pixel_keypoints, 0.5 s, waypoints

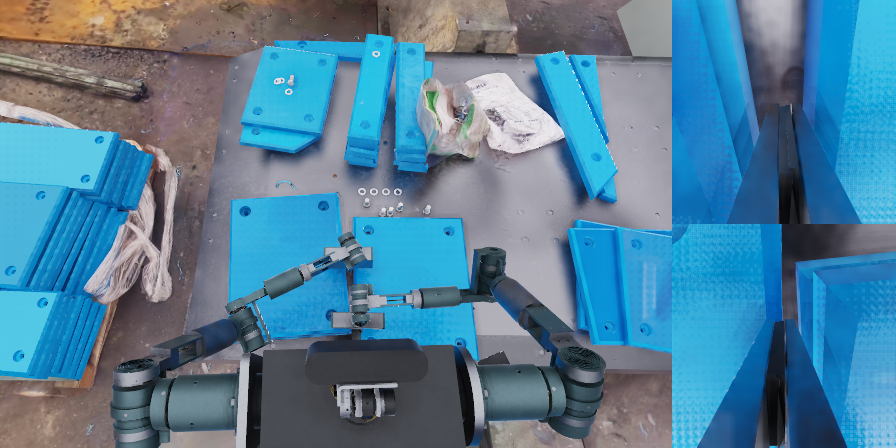R 60 309 1294, -1 26 96, -100 -2 -1, 0. L 47 150 1393, 7 39 92, 100 -1 -7, 0. Camera 1396, 1 -36 -93

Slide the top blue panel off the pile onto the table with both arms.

R521646506523647505517647505 L513552510519568509513568509
